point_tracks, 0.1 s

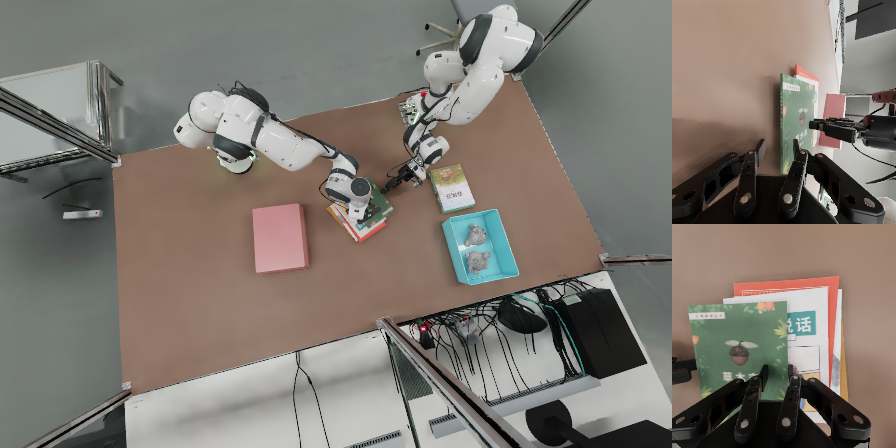R 112 -78 1167, 7 15 99, -83 56 -2, 34. L 249 -171 1192, -69 57 44, -45 12 -88, 45. Camera 1167, 0 -20 -98
0: (358.4, 203.0, 1.049)
1: (362.2, 205.7, 1.168)
2: (353.5, 211.6, 1.166)
10: (402.7, 175.9, 1.140)
11: (382.1, 191.2, 1.163)
12: (385.5, 191.2, 1.221)

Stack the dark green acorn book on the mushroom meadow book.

0: (358.4, 203.0, 1.049)
1: (362.2, 205.7, 1.168)
2: (353.5, 211.6, 1.167)
10: (399.3, 178.7, 1.137)
11: (378.7, 193.9, 1.162)
12: (382.2, 193.8, 1.219)
